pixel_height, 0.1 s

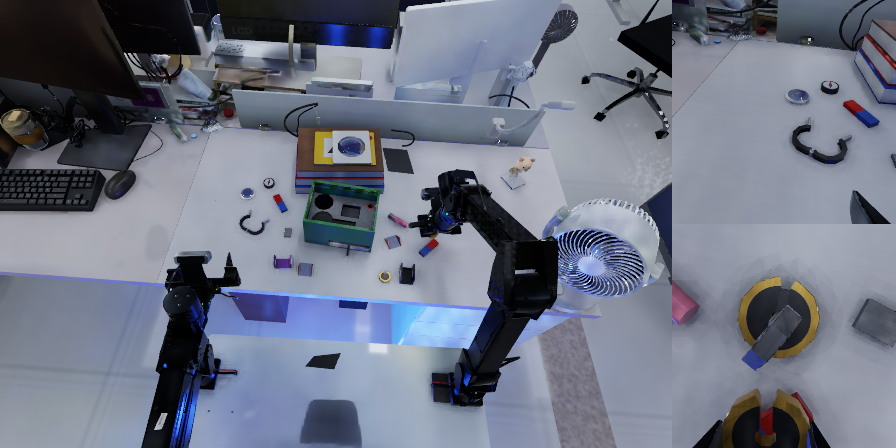R 287 875 514, -4 97 24, 99 1 12, 39. L -286 814 395, -1 23 97, 100 -4 2, 88. Camera 932, 2 85 52, 100 -2 0

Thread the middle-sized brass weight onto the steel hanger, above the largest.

R434231058500502499489 L210258117
